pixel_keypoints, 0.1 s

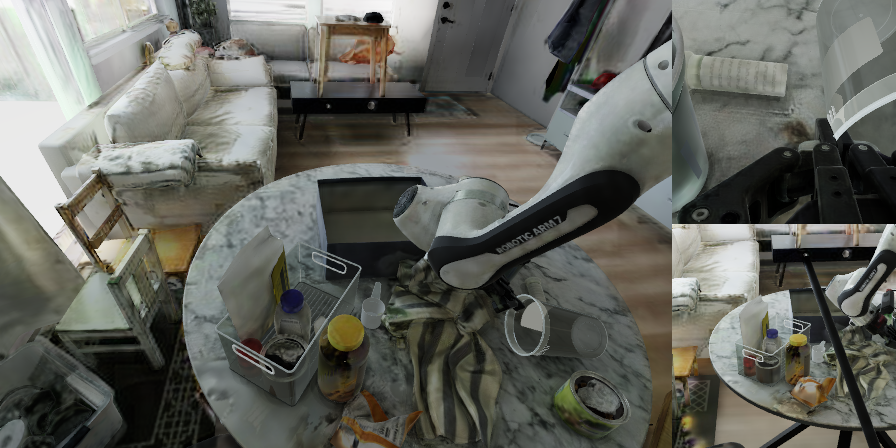R 374 165 675, 75 59 31, -15 60 -78, 5. Camera 585, 5 -78 -62

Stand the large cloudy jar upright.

R644573498678616494680626501
